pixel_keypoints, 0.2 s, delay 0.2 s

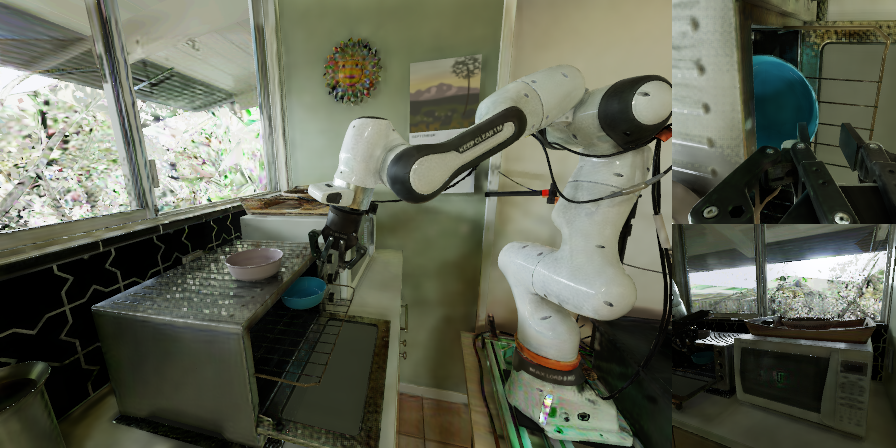R -17 114 604, -26 92 28, 93 31 -19, 32. Camera 476, -4 -97 -22

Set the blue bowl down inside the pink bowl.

R507503501482567504504580503
